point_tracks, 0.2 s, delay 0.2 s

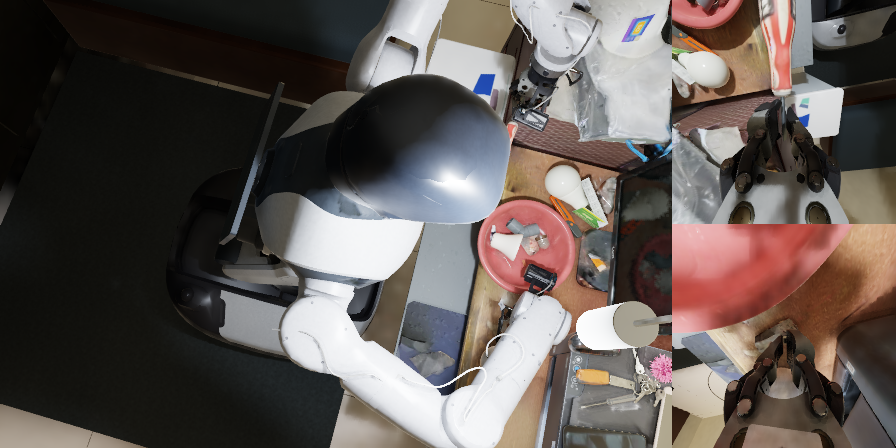R 449 233 1350, 17 18 97, 88 40 -23, 4. L 422 -260 1291, -11 47 88, -91 -41 11, 6. Camera 1393, 0 -25 -97
0: (530.3, 320.2, 1.234)
1: (517.3, 318.5, 1.353)
2: (526.9, 322.9, 1.347)
10: (540.9, 74.8, 1.186)
11: (513.4, 109.1, 1.293)
12: (524.0, 113.4, 1.290)

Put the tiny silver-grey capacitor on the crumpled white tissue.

0: (528.7, 320.7, 1.242)
1: (513.8, 318.0, 1.362)
2: (527.6, 324.3, 1.354)
10: (540.8, 74.8, 1.186)
11: (514.6, 109.6, 1.292)
12: (522.8, 112.9, 1.290)
